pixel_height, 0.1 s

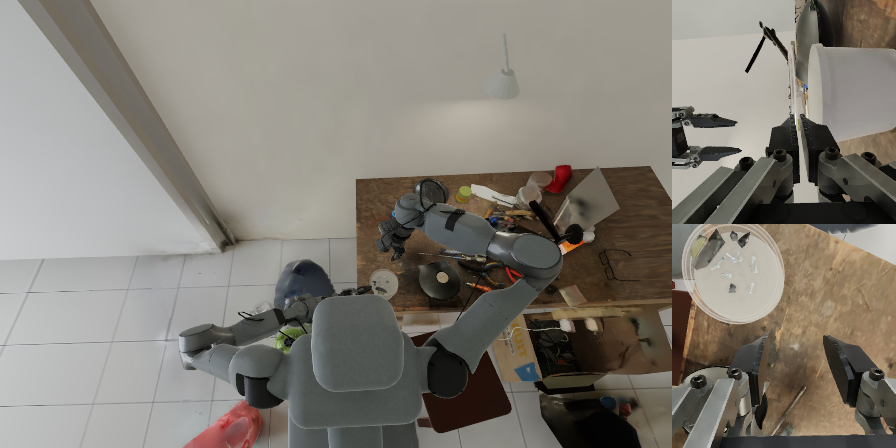R 178 1167 517, -7 100 -2, -36 -1 93, 43. L 100 1256 419, 93 1 36, -1 100 0, 4. Camera 1354, -2 87 49, 100 2 0

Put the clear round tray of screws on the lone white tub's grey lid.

R391255187500500500499 L369289092500500500496
